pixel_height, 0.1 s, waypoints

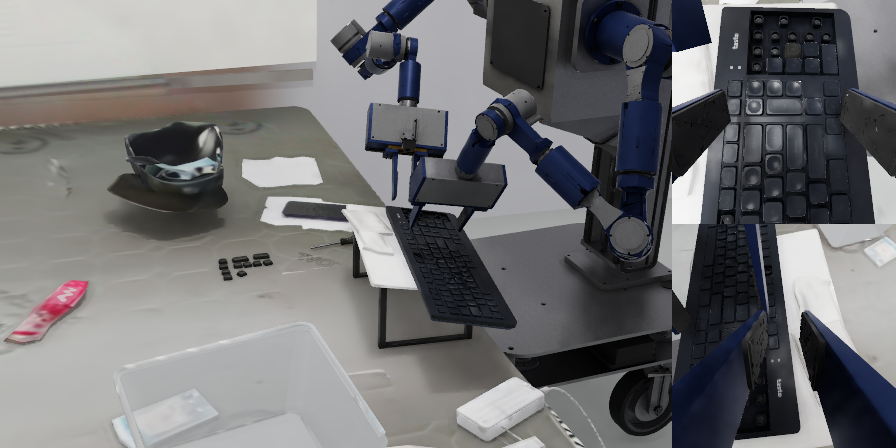R 128 699 1681, -8 74 -66, -99 -12 -2, 25. L 191 742 1648, -20 81 55, 98 15 13, 86. Camera 914, 0 41 91, 100 0 0

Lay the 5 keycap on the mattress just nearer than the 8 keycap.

R407192211500500500499 L436219176501504499501
